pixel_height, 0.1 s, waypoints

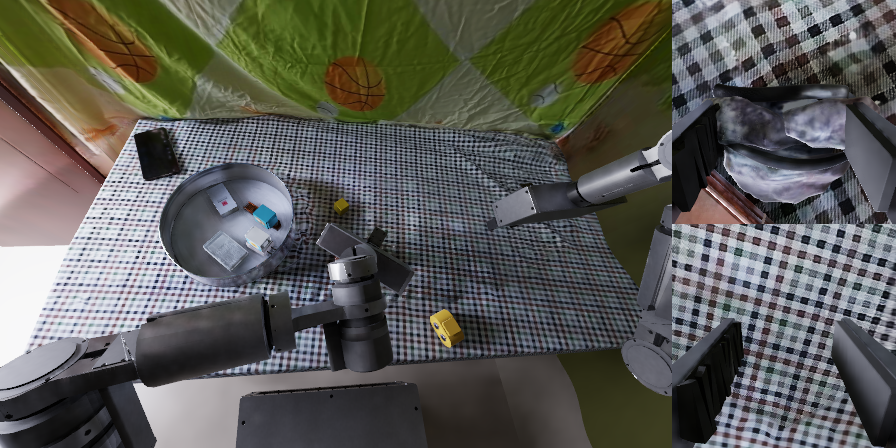R 394 482 269, -4 98 21, 99 0 16, 44. L 121 563 229, 26 87 42, 85 0 -53, 51. Camera 580, 7 88 47, 100 -7 0

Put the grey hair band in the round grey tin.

R504223098500500500498 L373248040500499500494
